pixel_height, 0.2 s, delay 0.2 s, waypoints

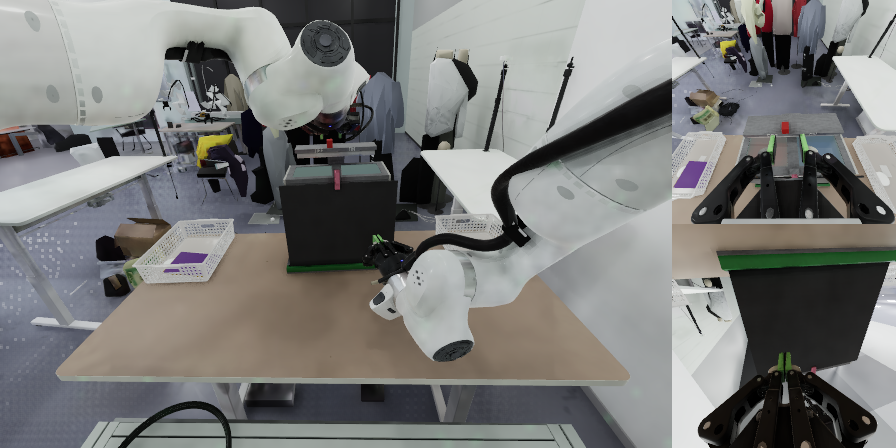R 93 392 633, -23 0 97, -97 0 -23, 0. L -20 137 754, -2 50 87, 100 1 2, 36. Camera 547, -2 47 88, 100 4 0

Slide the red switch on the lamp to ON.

R380243155500500500553 L329140385501499500499
